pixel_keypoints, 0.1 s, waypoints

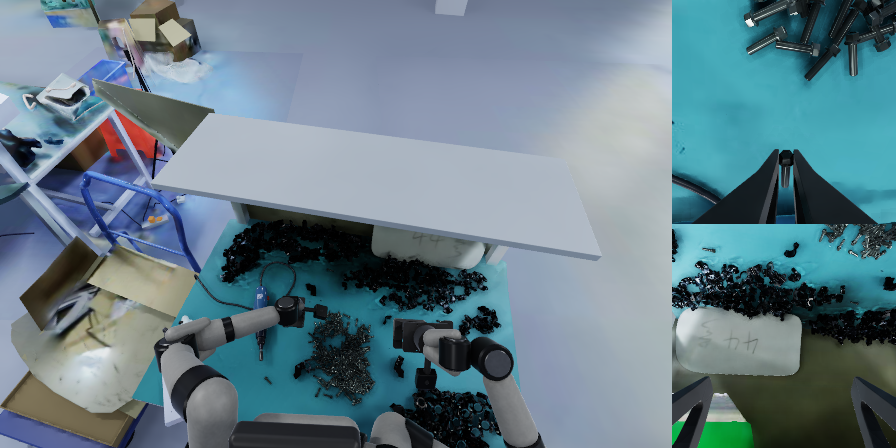R 202 259 821, 2 7 100, -100 -4 2, 89. L -138 343 1150, -1 64 77, -4 76 -64, 9. Camera 1155, 1 -65 -76

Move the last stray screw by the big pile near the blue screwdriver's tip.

R593676500601657500560654500 L457624498460652501461644496
